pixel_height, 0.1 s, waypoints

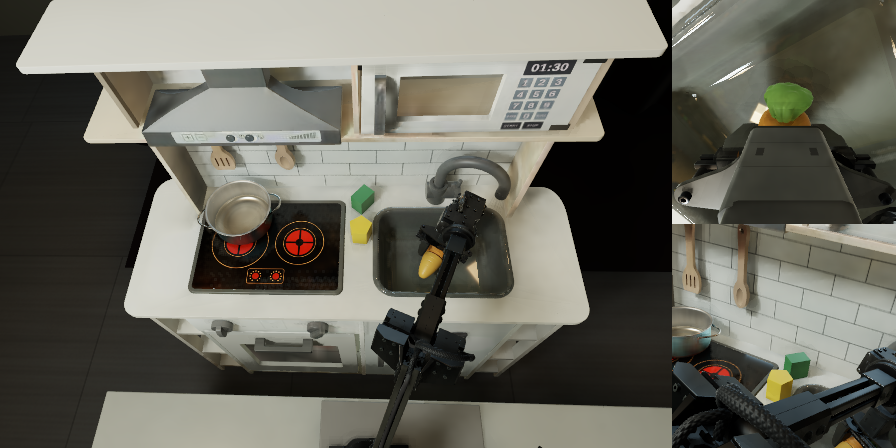R 135 757 358, -22 97 -7, 84 16 -52, 37. Camera 797, -6 87 49, 100 7 0

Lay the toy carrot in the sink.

R437256029501499498463
